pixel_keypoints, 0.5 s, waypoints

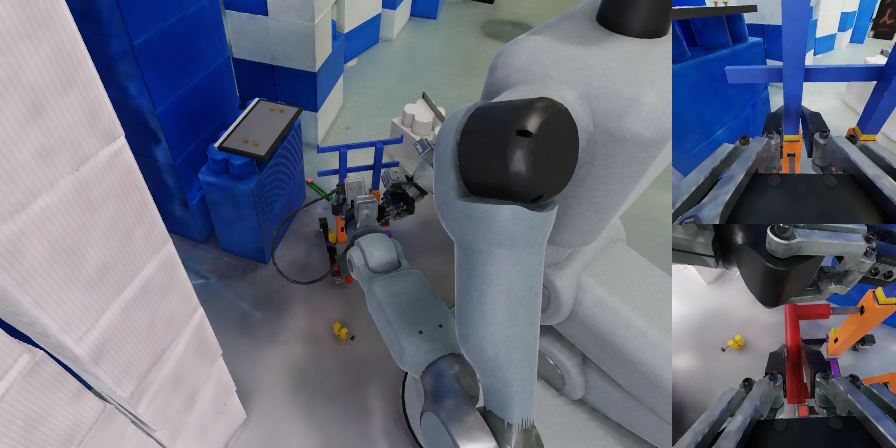R 81 -1 1009, -69 57 44, -20 -74 65, 16. L 17 -93 1022, -19 -53 82, 98 -14 14, 16. Camera 1000, 0 -67 -75

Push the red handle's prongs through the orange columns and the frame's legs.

R571452505535502510532492500 L518480500511442499503444501
